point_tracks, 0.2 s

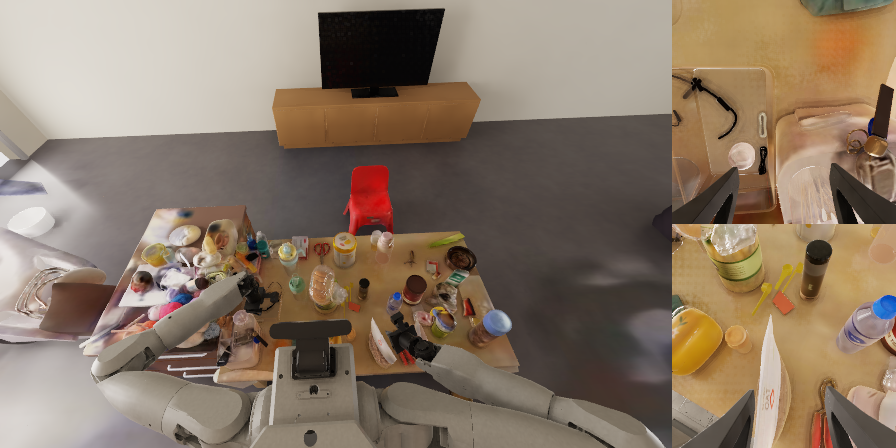R 223 419 1064, -33 -2 94, 87 -39 30, 46. L -343 378 1216, 8 70 71, -1 71 -70, 60. Camera 1395, -2 -64 -77
0: (410.5, 343.2, 0.951)
1: (385.7, 334.1, 1.054)
2: (399.1, 325.7, 1.074)
10: (251.9, 293.9, 1.131)
11: (258.1, 316.0, 1.188)
12: (261.9, 299.5, 1.244)

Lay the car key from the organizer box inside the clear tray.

0: (410.0, 343.6, 0.951)
1: (385.2, 334.6, 1.054)
2: (398.7, 326.2, 1.074)
10: (248.5, 300.4, 1.101)
11: (256.2, 322.6, 1.159)
12: (259.5, 305.3, 1.215)
